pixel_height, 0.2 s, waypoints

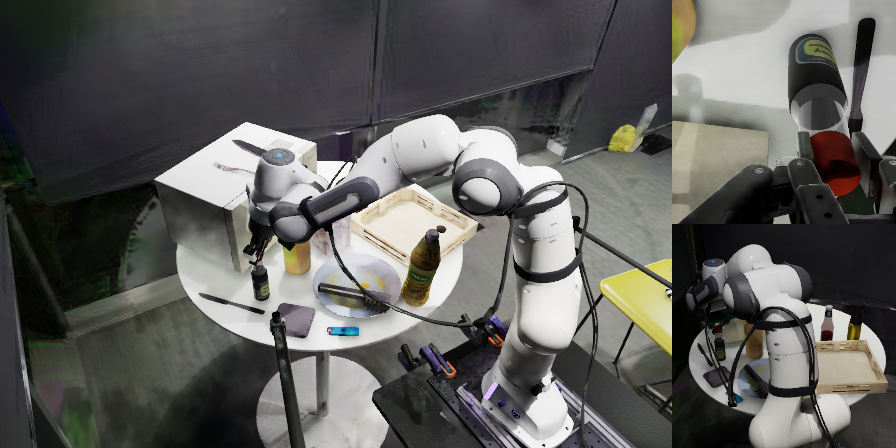R -206 880 952, -24 97 10, -37 0 -93, 29. Camera 1031, 0 63 78, 100 0 0

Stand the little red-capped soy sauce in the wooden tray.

R256248188500500500471
